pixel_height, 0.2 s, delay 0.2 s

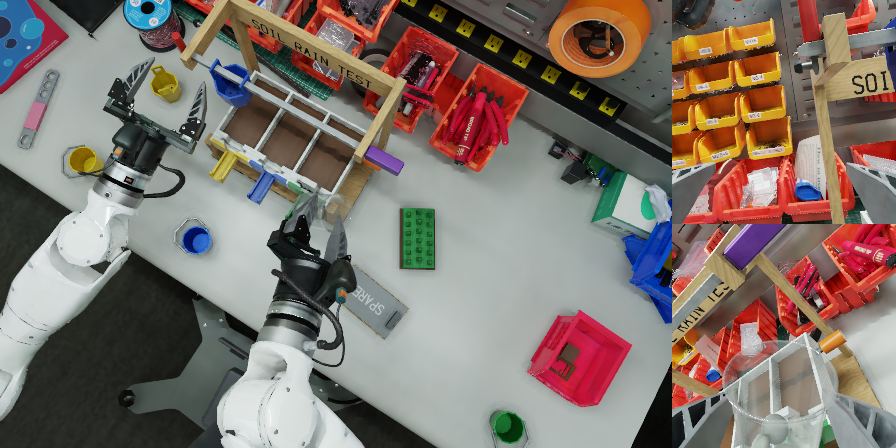R -18 694 137, 23 38 90, 61 67 -43, 53. L -251 709 363, 47 -18 87, 88 16 -44, 81. Camera 921, 0 98 18, 100 0 0

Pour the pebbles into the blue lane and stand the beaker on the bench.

R260168228511499529486
